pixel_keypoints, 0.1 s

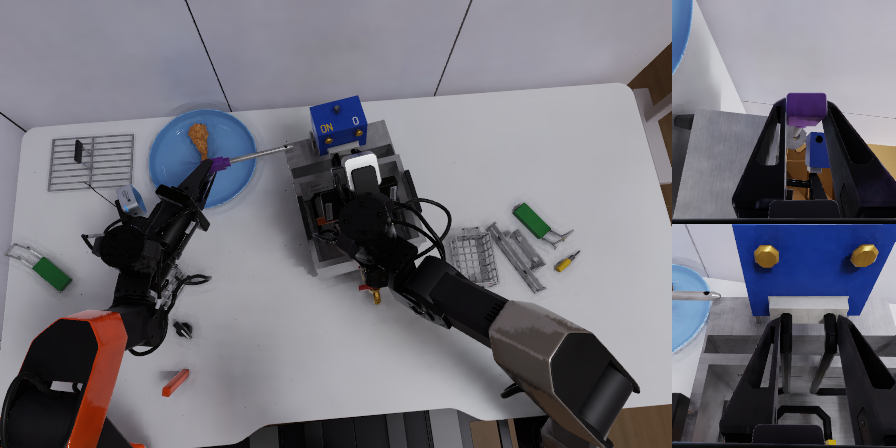R 16 -94 700, -24 -80 56, 97 -25 7, 33. L -197 -85 737, 41 -85 33, -3 -38 -93, 21. Camera 837, 0 -27 -96

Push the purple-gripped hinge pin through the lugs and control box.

R534501503505407504517402501 L334517500372413514376423487
